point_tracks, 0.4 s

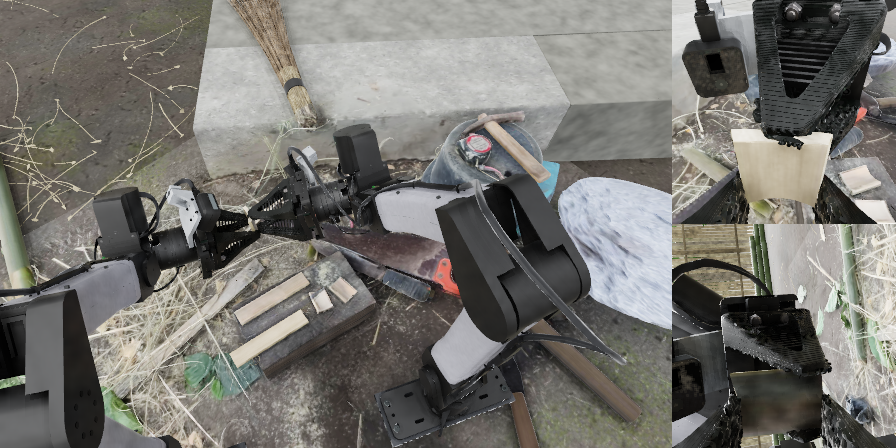R -118 -6 685, -97 26 5, 19 56 81, 39. L -137 6 696, 89 -25 37, 43 73 -53, 32. Camera 795, 0 -56 -83
0: (334.4, 200.2, 0.679)
1: (253.8, 209.1, 0.661)
2: (266.3, 230.4, 0.709)
10: (171.4, 248.6, 0.651)
11: (255.1, 240.4, 0.682)
12: (244.4, 216.1, 0.709)

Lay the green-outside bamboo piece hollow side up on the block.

0: (334.4, 200.2, 0.679)
1: (253.8, 209.1, 0.662)
2: (266.3, 230.4, 0.709)
10: (171.1, 247.4, 0.648)
11: (254.5, 238.0, 0.682)
12: (244.4, 215.4, 0.707)
